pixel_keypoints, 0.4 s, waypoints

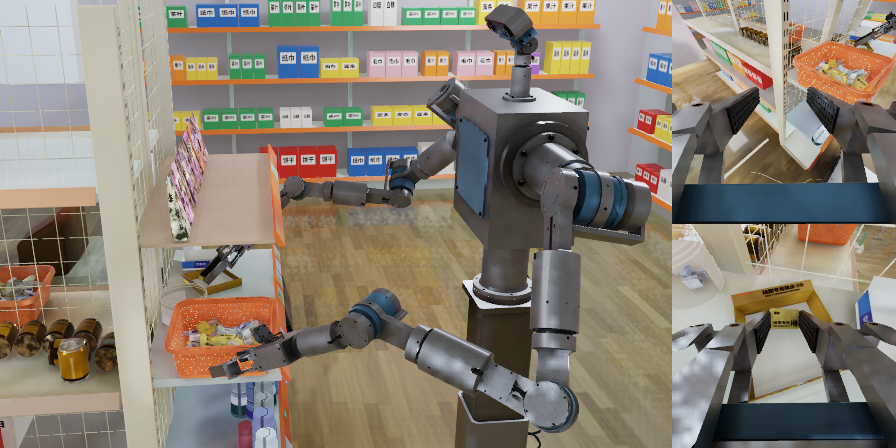R -366 148 2095, -69 72 -2, -36 -32 88, 37. L -207 269 1413, -67 28 68, 63 -26 73, 63. Base. Camera 886, 0 -94 -34

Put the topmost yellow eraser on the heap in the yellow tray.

R400532500373584497369571502 L431694500407697499378721501 B500500500
